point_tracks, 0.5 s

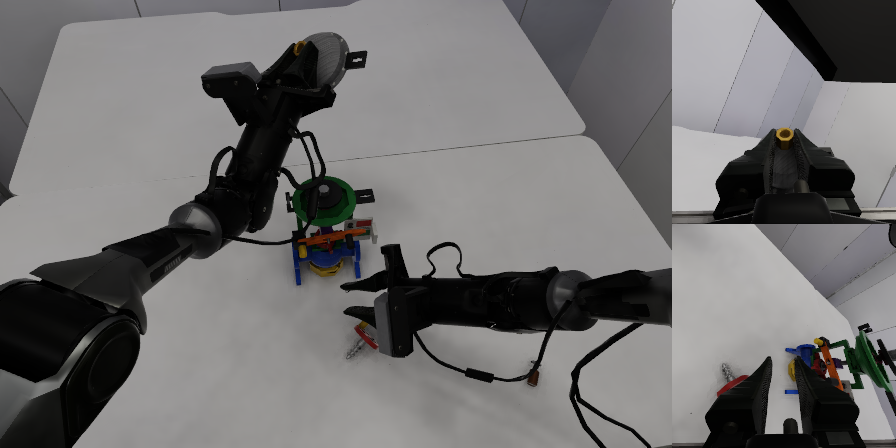R 23 104 656, -81 7 58, -13 -99 -5, 26. L -45 -219 610, 31 -90 31, 83 9 -56, 20. Camera 688, 0 -60 -80
0: (432.5, 300.6, 0.587)
1: (354.5, 314.9, 0.658)
2: (350.4, 282.4, 0.655)
10: (268.6, 132.3, 0.572)
11: (313.6, 52.9, 0.599)
12: (289.4, 56.3, 0.621)

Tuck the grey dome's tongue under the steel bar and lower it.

0: (441.7, 303.7, 0.593)
1: (354.4, 307.8, 0.649)
2: (360.6, 274.5, 0.659)
10: (283.7, 174.8, 0.534)
11: (304.1, 99.3, 0.596)
12: (292.4, 105.9, 0.607)
